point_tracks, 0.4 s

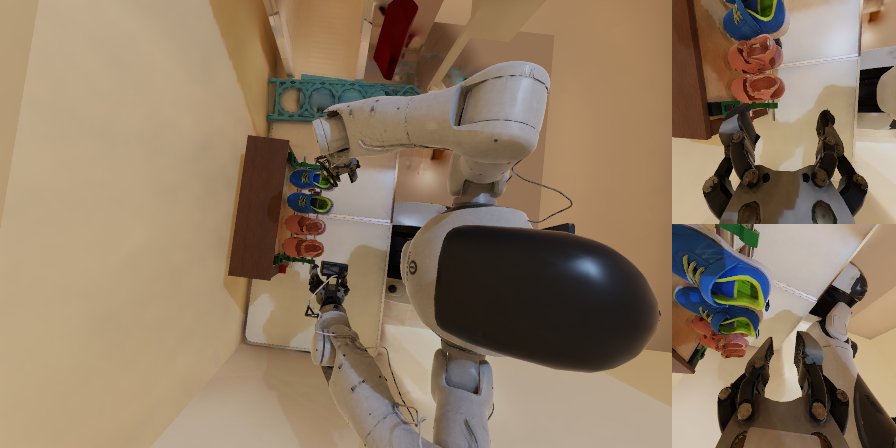R 26 -147 823, 8 22 97, 95 -31 -1, 29. L -23 146 808, -9 -57 82, 97 14 20, 85. Camera 1189, 0 -4 -100
0: (342.0, 159.4, 0.707)
1: (336.7, 179.4, 0.823)
2: (351.7, 174.6, 0.823)
10: (331.2, 303.7, 0.710)
11: (344.7, 273.4, 0.819)
12: (311.5, 269.8, 0.798)

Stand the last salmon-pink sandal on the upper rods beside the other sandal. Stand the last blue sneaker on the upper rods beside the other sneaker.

0: (351.3, 147.2, 0.707)
1: (344.2, 168.8, 0.824)
2: (359.5, 164.4, 0.824)
10: (337.2, 309.0, 0.708)
11: (350.2, 277.8, 0.816)
12: (316.6, 274.4, 0.795)
